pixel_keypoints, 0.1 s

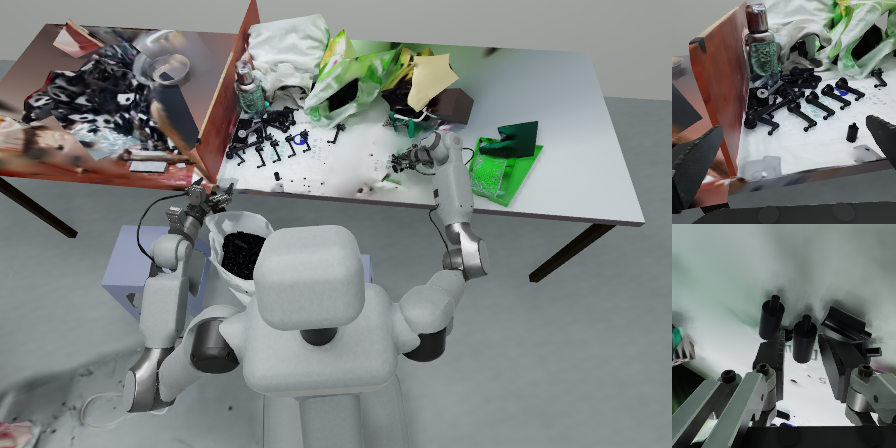R 243 -240 1402, -35 -1 93, -30 95 -11, 29. L -380 -142 1179, 22 -72 66, 98 18 -12, 100. Camera 1136, -2 -48 -88

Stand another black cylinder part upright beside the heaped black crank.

R580400500564403500561413501
